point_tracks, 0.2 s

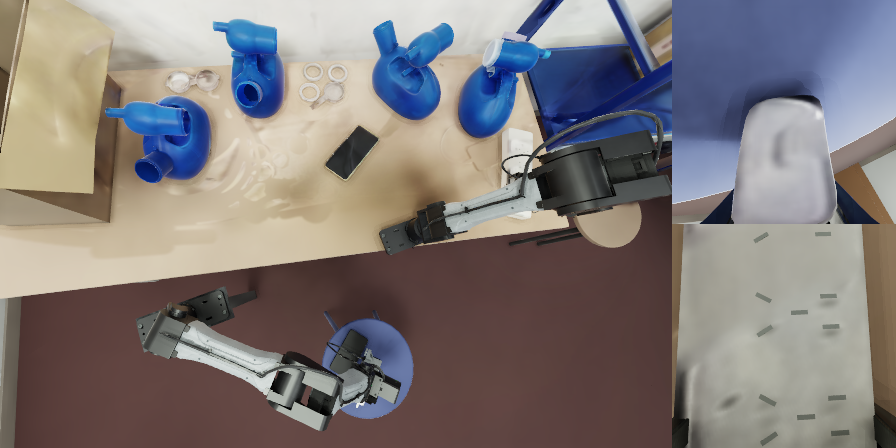R 528 -121 790, -7 -41 91, 98 16 14, 72. L 86 558 901, 1 72 70, 91 28 -31, 33. Camera 728, 9 -19 -98
0: (550.4, 195.3, 0.681)
1: (503.9, 179.4, 0.784)
2: (531.9, 185.3, 0.797)
10: (364.0, 381.5, 0.818)
11: (369.4, 396.7, 0.893)
12: (354.5, 389.2, 0.909)

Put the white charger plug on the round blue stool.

0: (553.1, 195.3, 0.687)
1: (515.2, 179.5, 0.792)
2: (532.1, 182.4, 0.796)
10: (363.3, 381.0, 0.820)
11: (364.2, 393.4, 0.901)
12: (358.5, 390.6, 0.908)
